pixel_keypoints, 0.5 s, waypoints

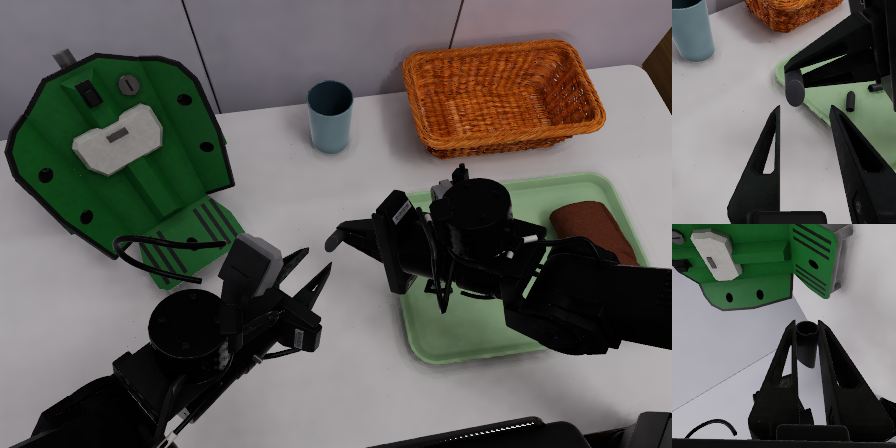R 11 14 559, -79 -17 59, 25 80 55, 13. L -26 49 525, 57 -55 61, 81 48 -33, 30. Camera 674, 0 -44 -90

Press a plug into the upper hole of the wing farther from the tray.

R597553507503511512508531499 L405674509494577511463547508
